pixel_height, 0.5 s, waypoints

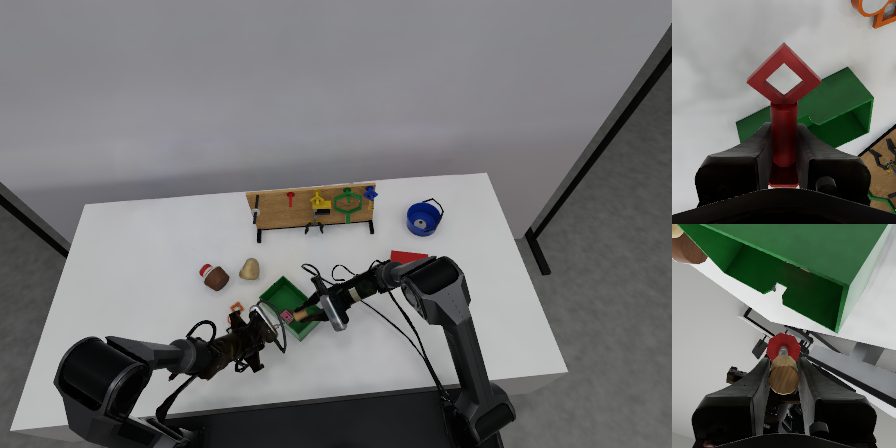R -103 929 357, -89 38 -25, 43 54 -72, 22. L -205 951 313, 30 83 48, -45 -33 83, 16. Camera 1042, -2 83 56, 100 2 0

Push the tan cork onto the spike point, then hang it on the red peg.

R299315111501500500487 L262334091500500500484
